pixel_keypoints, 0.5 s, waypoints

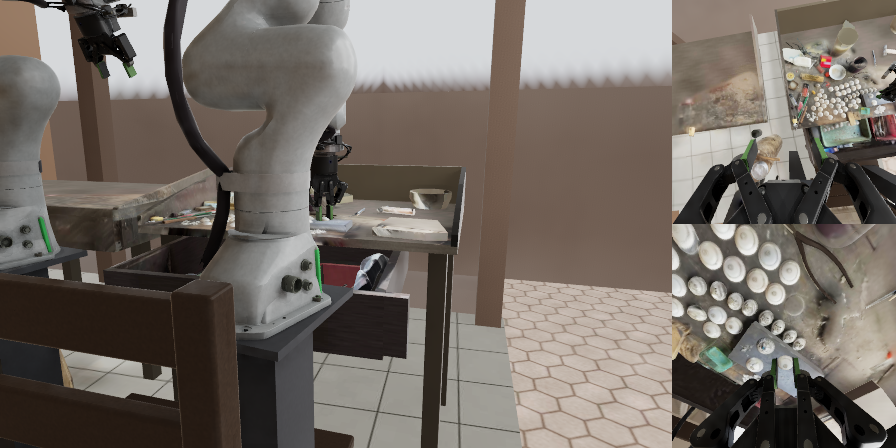R -32 -23 1233, 0 98 20, 88 -10 46, 26. L -567 -387 1197, 18 76 63, 92 10 -38, 88. Camera 261, 0 -98 -21

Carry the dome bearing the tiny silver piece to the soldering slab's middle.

R488410496485477501492476491
